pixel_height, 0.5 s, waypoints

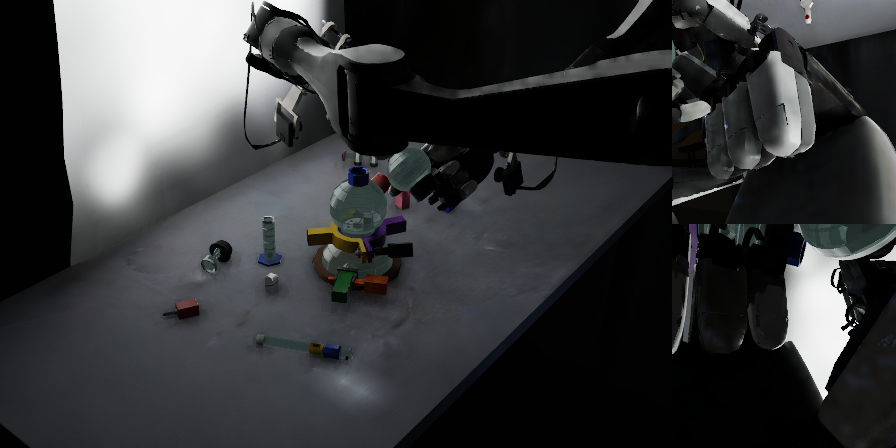R 114 555 1074, -82 -35 -45, 53 -77 -35, 71, tips 41 122 70, 44 25 78, 27 74 5, 40 74 -9, 51 73 -27. L 75 526 1090, 79 37 -48, 39 29 87, 20, tips 36 -96 68, 35 -49 70, 12 -75 5, 24 -76 -10, 38 -77 -26. Camera 737, 0 51 86, 100 0 0

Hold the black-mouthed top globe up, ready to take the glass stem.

R411173186500501501460t501494500i501505499r500500500 L390150211501500500480t500500500i500500500l500500500
